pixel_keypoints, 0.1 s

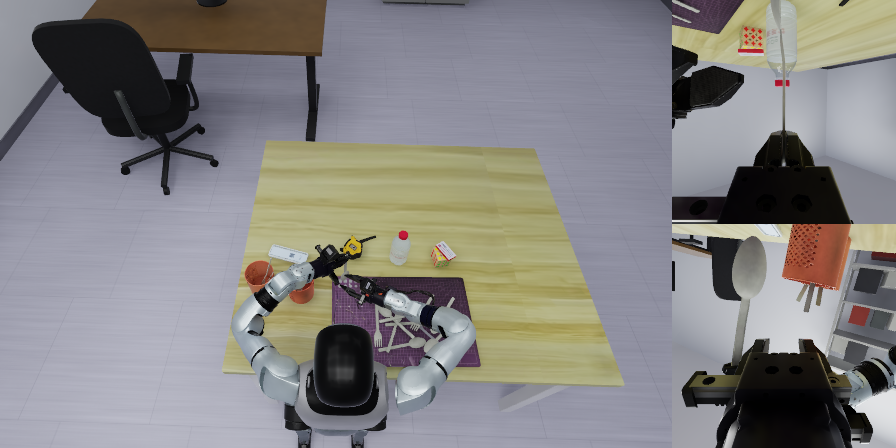R 28 169 1116, -87 -34 37, -46 81 -35, 29. L 32 97 1108, 79 -25 56, -55 -69 47, 1. Camera 1184, 1 -57 -82

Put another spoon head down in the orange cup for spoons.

R547613504512584510506611509 L477569500510548498512551502
